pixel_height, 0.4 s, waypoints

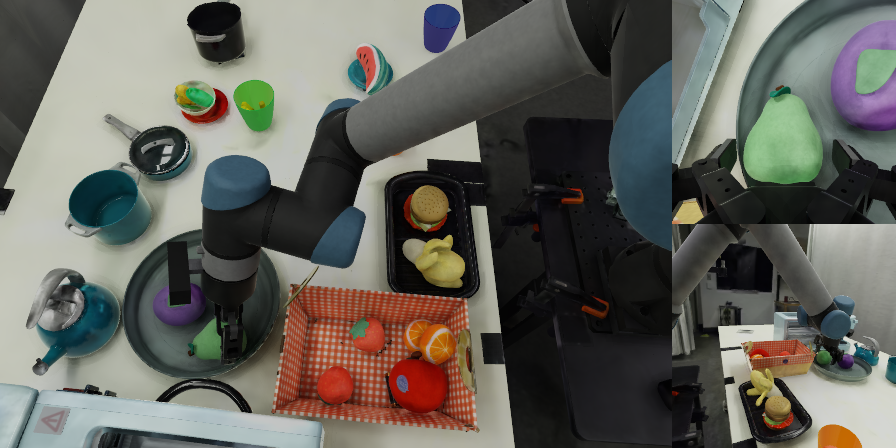R -164 706 171, -19 90 -41, -29 34 89, 85. Camera 750, 1 89 46, 100 -1 0

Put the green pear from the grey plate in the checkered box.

R224335042500500500501
